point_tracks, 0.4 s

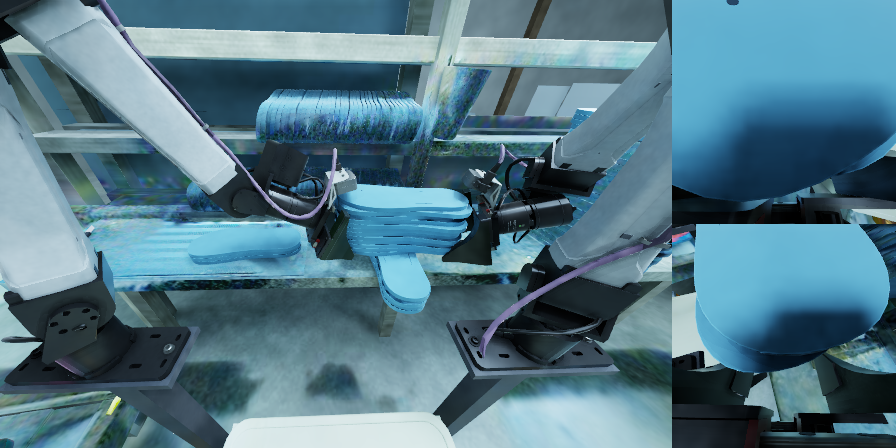R 241 41 468, -89 20 41, 26 -52 82, 87. L 18 36 474, 86 28 43, 23 54 -81, 87. Camera 351, 2 -83 -56
0: (512.1, 233.0, 0.418)
1: (449.3, 258.4, 0.424)
2: (441.6, 229.7, 0.511)
10: (293.3, 225.1, 0.422)
11: (350.8, 256.0, 0.431)
12: (338.2, 227.0, 0.517)

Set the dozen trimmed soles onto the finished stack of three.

0: (512.1, 233.0, 0.418)
1: (449.2, 258.1, 0.425)
2: (441.7, 229.9, 0.510)
10: (293.7, 224.6, 0.422)
11: (351.2, 255.0, 0.431)
12: (338.5, 226.3, 0.517)
